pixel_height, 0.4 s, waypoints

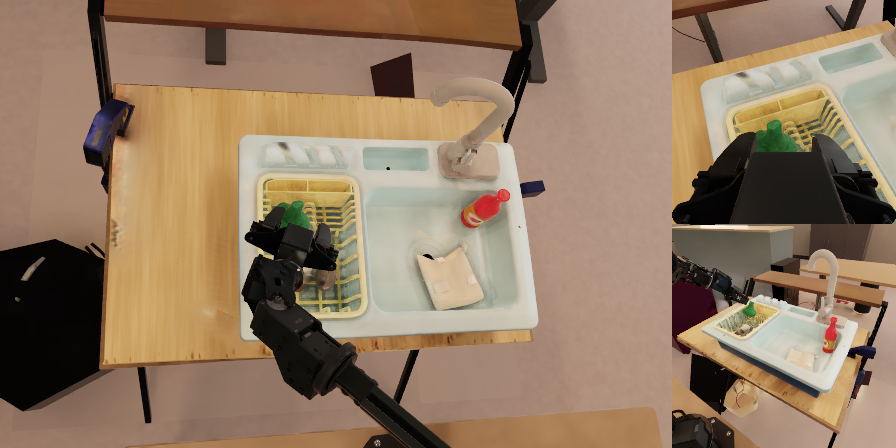R 86 629 172, 24 66 71, 95 -2 -30, 42. Camera 775, 19 94 27, 98 -20 0

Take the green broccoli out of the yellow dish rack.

R293225142505500498501
